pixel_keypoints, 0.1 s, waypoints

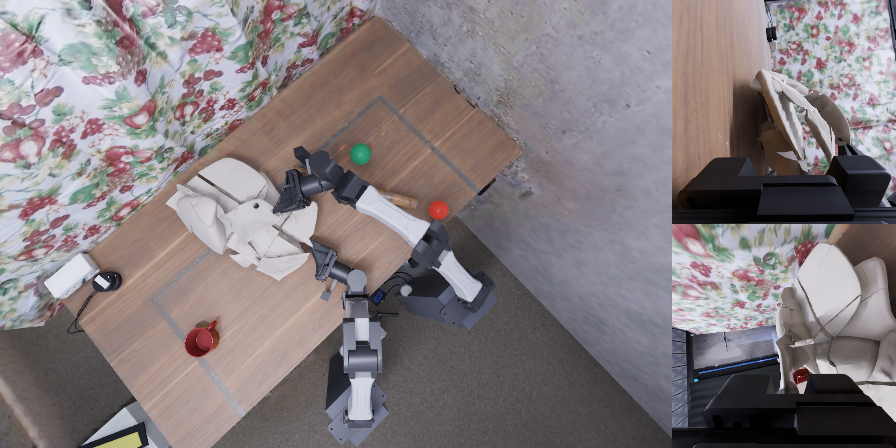R -162 -35 1032, -94 26 23, 28 15 95, 9. L -75 60 1165, -90 -42 6, 3 -21 -98, 36. Camera 1230, 0 -18 -98

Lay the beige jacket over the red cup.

R482464501441481503443482495 L511552497476524487476530505
